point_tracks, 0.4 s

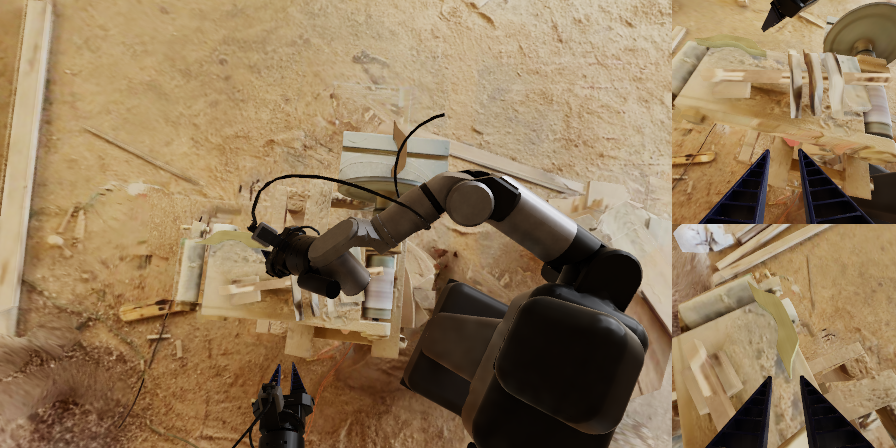R -164 52 1088, -65 -11 76, 45 -85 26, 28. L -109 314 1000, -4 -69 72, 99 -13 -7, 30. Camera 1172, 0 -16 -99
0: (296.4, 253.6, 0.997)
1: (262.1, 254.6, 1.082)
2: (272.1, 237.0, 1.095)
10: (283.8, 422.5, 0.914)
11: (297.4, 366.2, 0.999)
12: (275.1, 368.7, 1.002)

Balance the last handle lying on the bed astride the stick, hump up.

0: (290.1, 235.2, 1.051)
1: (251.6, 244.8, 1.116)
2: (254.3, 225.7, 1.125)
10: (283.9, 422.4, 0.914)
11: (297.4, 366.1, 0.999)
12: (275.3, 368.6, 1.002)
